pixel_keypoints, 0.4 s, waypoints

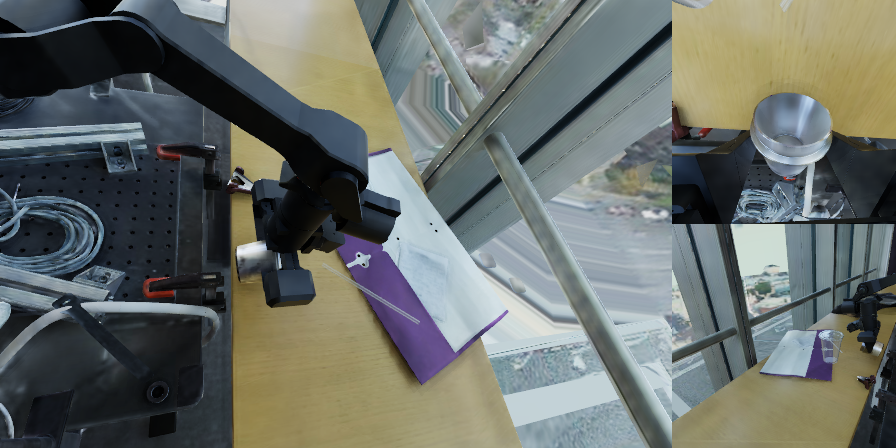R -110 56 504, -47 50 72, 23 86 -45, 64. Camera 518, 33 -52 -79

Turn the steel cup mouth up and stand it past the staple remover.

R418355488425407514434441566
